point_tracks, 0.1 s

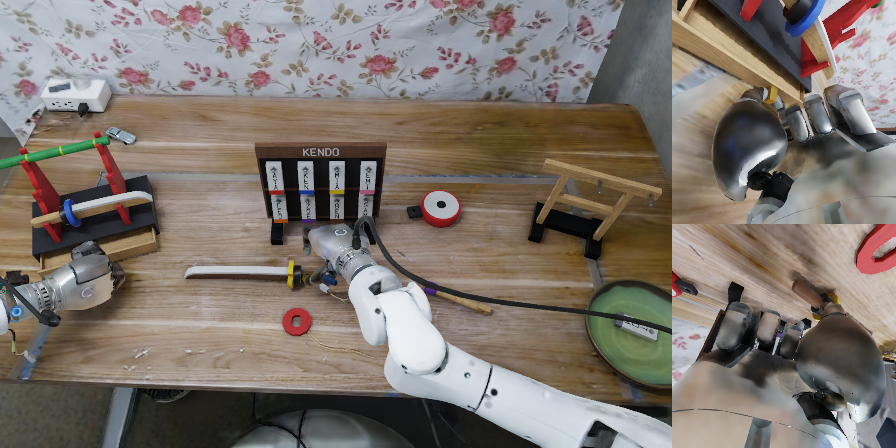R -50 75 942, -54 34 77, -5 90 -44, 37, tips 29 -135 247, 29 -183 246, 29 -143 144, 51 -138 138, 63 -148 117. L -456 83 989, -26 -39 88, 95 -25 17, 12, tips -40 158 226, -39 180 226, -14 157 133, 6 160 130, 24 168 117. Camera 877, 0 -57 -82
0: (344.5, 244.5, 0.849)
1: (309.8, 250.4, 0.954)
2: (307.4, 279.6, 0.929)
3: (0.029, -0.135, 0.247)
4: (0.029, -0.183, 0.246)
5: (0.029, -0.143, 0.144)
6: (0.051, -0.138, 0.138)
7: (0.063, -0.148, 0.117)
10: (90.3, 298.7, 0.883)
11: (108.8, 264.5, 0.992)
12: (91.8, 268.8, 0.986)
13: (-0.040, 0.158, 0.226)
14: (-0.039, 0.180, 0.226)
15: (-0.014, 0.157, 0.133)
16: (0.006, 0.160, 0.130)
17: (0.024, 0.168, 0.117)

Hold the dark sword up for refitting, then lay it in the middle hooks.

0: (344.4, 244.6, 0.849)
1: (309.7, 250.7, 0.954)
2: (307.3, 279.3, 0.929)
10: (90.5, 293.3, 0.889)
11: (105.6, 260.7, 0.997)
12: (94.9, 263.4, 0.994)
14: (-0.039, 0.179, 0.226)
